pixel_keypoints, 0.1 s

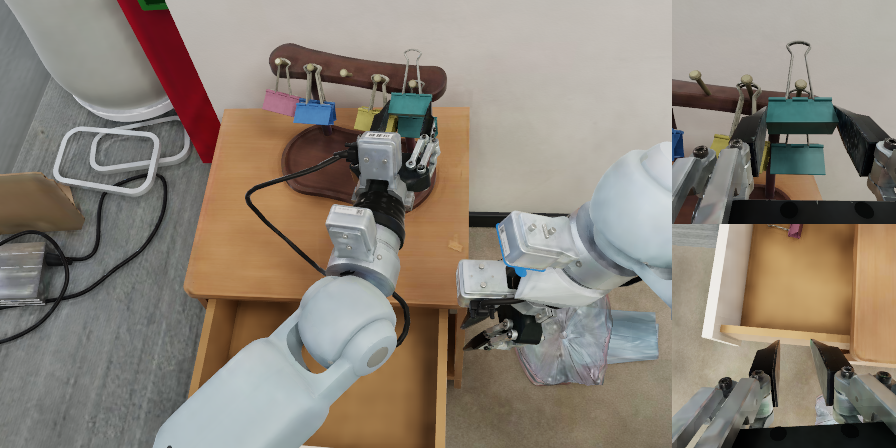R 152 129 775, -35 48 81, -3 -86 50, 25. L 89 -142 824, 26 -83 50, 94 10 -33, 50. Camera 1285, -13 -49 -86

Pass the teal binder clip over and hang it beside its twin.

R691605500634698498629636501 L552461518595347520552345514
